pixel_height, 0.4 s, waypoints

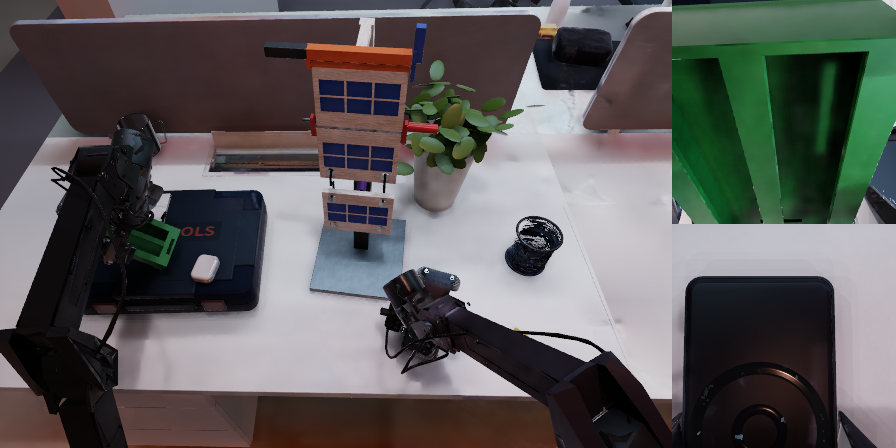R 151 798 370, 17 87 46, 94 -1 -34, 70. L -393 621 473, -40 89 23, 19 -16 97, 78. Camera 815, -3 79 61, 100 3 0

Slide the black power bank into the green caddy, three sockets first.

R430314059497493499459 L141235219500502491459
